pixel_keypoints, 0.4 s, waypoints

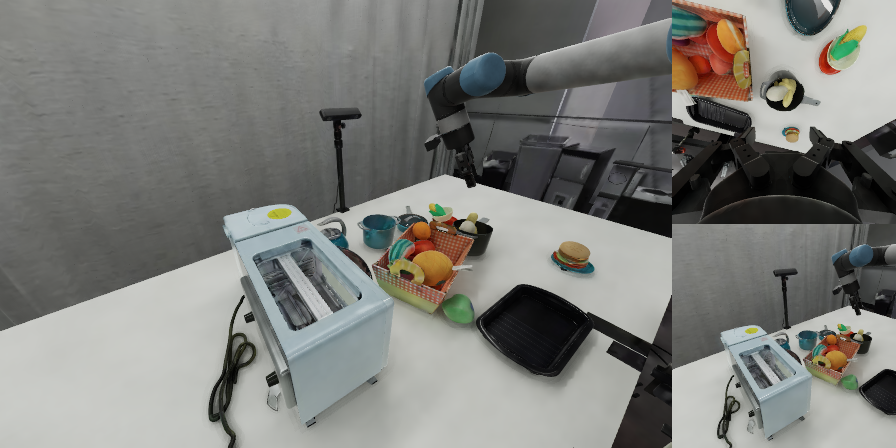R 395 -129 731, 45 86 26, 46 -46 76, 84. Camera 507, -3 -87 -50

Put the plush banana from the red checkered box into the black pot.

done
